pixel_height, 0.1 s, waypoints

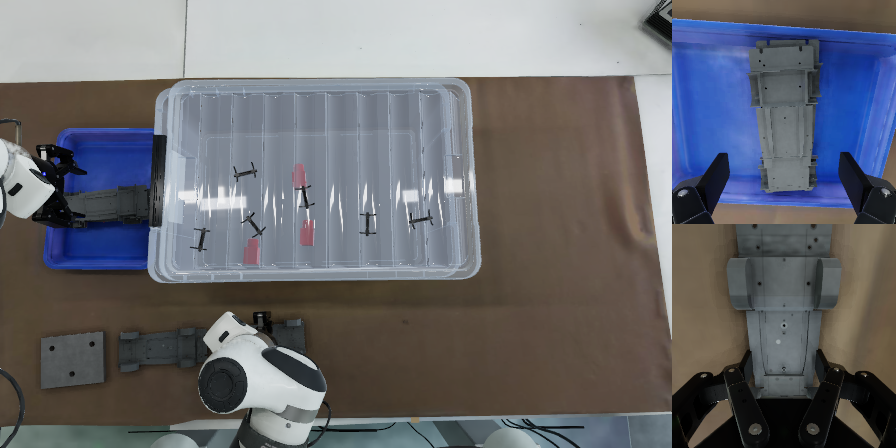R -152 848 -143, 0 100 0, -7 0 100, 68. L -524 729 164, 0 100 -1, 6 -1 -100, 87. Camera 858, 0 99 14, 100 0 0

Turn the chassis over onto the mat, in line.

R271340011500499501460 L082195129500500500501
